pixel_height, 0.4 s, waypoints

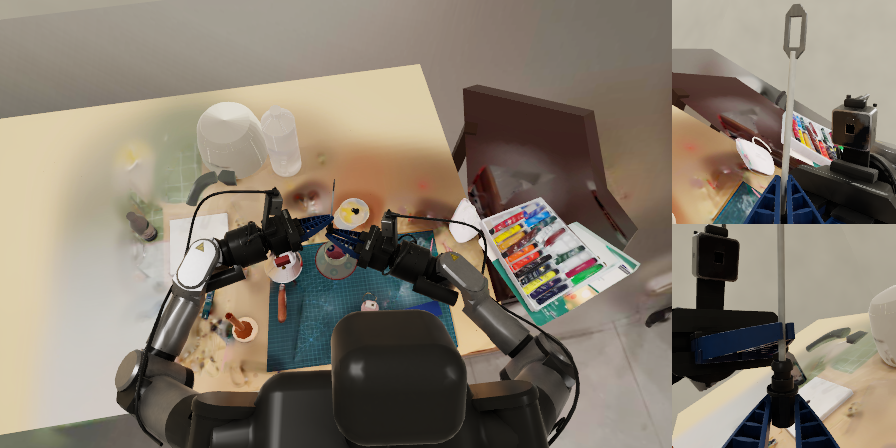R -18 997 400, -93 -8 35, 27 46 84, 14. L -26 956 421, 93 0 38, 33 -50 -80, 3. Camera 1217, -1 92 39, 100 1 0

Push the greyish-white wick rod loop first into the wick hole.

R332234218500500500486 L328219261500500500519
